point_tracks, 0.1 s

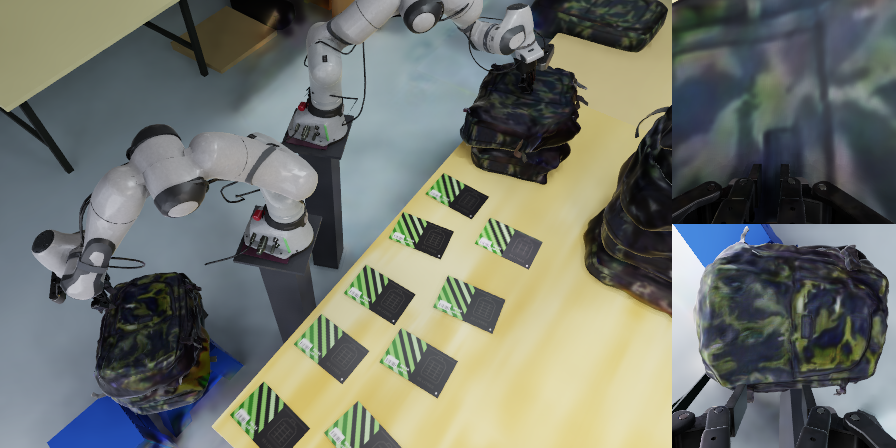R -701 233 1575, 13 54 83, -22 -80 55, 49. L 743 -502 1937, 36 68 63, -50 72 -49, 17. Camera 1517, -4 -58 -81
0: (90.9, 281.5, 1.475)
1: (111.2, 308.5, 1.555)
2: (111.9, 288.8, 1.594)
10: (525.6, 65.7, 1.861)
11: (528.1, 96.1, 1.928)
12: (531.0, 90.4, 1.946)

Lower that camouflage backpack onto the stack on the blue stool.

0: (98.4, 280.5, 1.470)
1: (118.8, 308.1, 1.549)
2: (118.7, 288.8, 1.588)
10: (528.3, 57.5, 1.825)
11: (531.0, 87.6, 1.896)
12: (532.7, 84.5, 1.906)
